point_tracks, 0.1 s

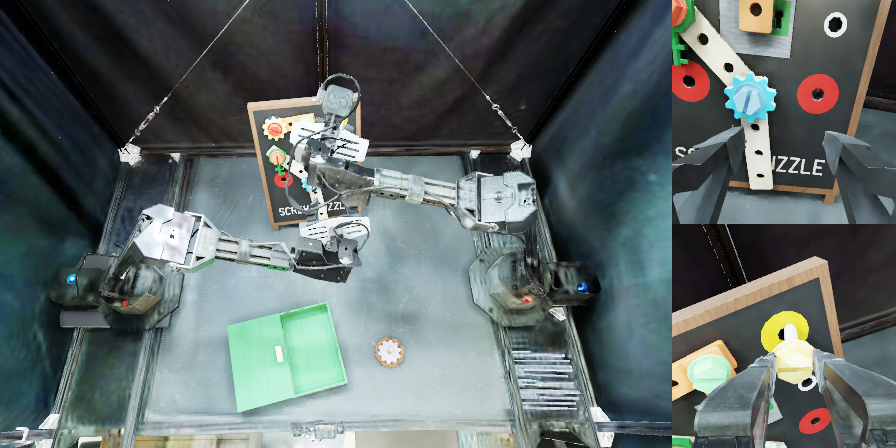R 1 -212 825, 16 -58 80, 96 27 1, 23. L -14 -59 901, -13 -62 78, 98 -20 0, 54. Camera 962, 0 -44 -90
0: (326.9, 149.1, 0.729)
1: (326.9, 122.9, 0.824)
2: (346.3, 128.3, 0.825)
10: (336.5, 231.1, 0.808)
11: (345.4, 195.8, 0.902)
12: (314.7, 201.9, 0.901)

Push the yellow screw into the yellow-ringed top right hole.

0: (324.8, 148.8, 0.733)
1: (330.7, 124.1, 0.829)
2: (339.6, 126.6, 0.829)
